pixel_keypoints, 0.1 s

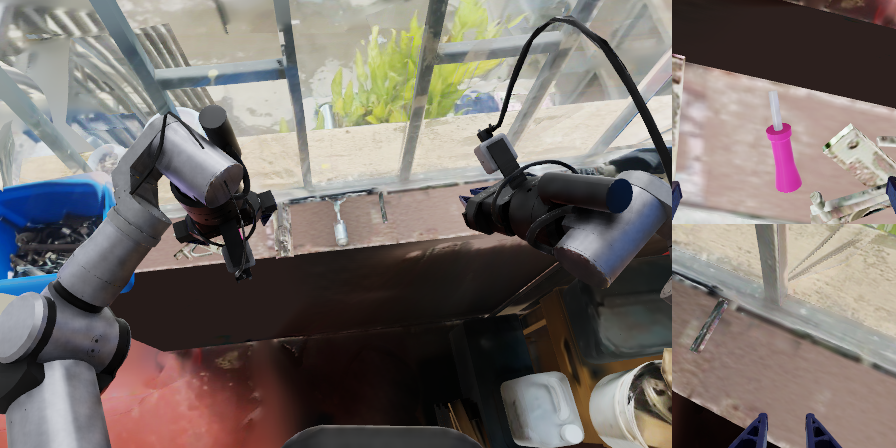R 216 -47 781, -34 -23 91, 85 -49 20, 21. L -181 16 862, 2 39 92, -93 34 -12, 103. Camera 850, -2 -39 -92

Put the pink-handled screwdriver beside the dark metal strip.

R682479500621467499642447501 L385471504379526507423502501
